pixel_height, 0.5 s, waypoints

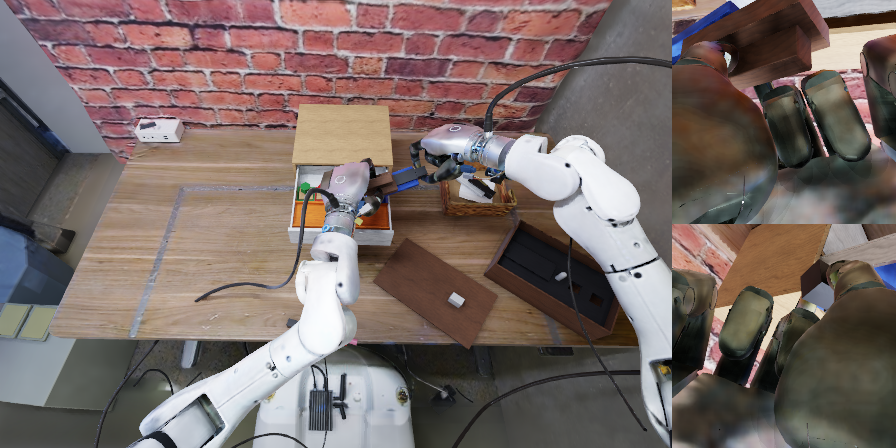R 189 556 475, -43 90 6, 32 22 -92, 17, tips 43 -147 237, 44 -173 238, 32 -140 150, 53 -143 143, 67 -149 120. L 88 555 440, 54 68 51, -39 -34 86, 16, tips -4 153 235, -5 181 234, 4 149 142, 22 154 133, 41 162 118. Camera 833, 0 85 52, 100 0 0

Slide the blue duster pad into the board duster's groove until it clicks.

R411176269499499505493i500500500 L376184278500500500484t500499500i500499500
